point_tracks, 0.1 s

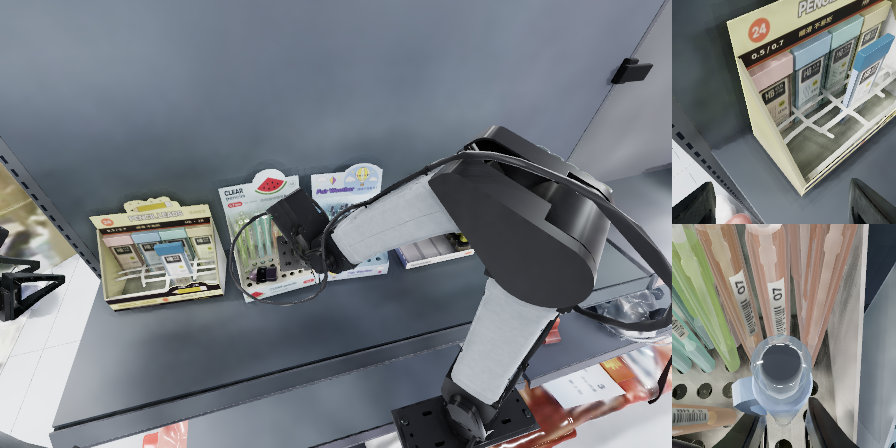R -80 50 657, -29 4 96, 94 -15 30, 21. L -475 79 503, 37 -14 92, 90 29 -32, 66. Camera 562, 0 -72 -69
0: (310.3, 250.2, 0.542)
1: (288.3, 249.7, 0.651)
2: (307.5, 246.3, 0.663)
10: (-77.3, 300.6, 0.393)
11: (57.4, 282.8, 0.489)
12: (25.2, 264.3, 0.517)

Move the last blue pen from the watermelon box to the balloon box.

0: (309.9, 249.1, 0.542)
1: (287.2, 248.0, 0.650)
2: (306.8, 244.6, 0.663)
10: (-77.2, 300.5, 0.393)
11: (57.3, 282.7, 0.489)
12: (25.4, 264.4, 0.517)
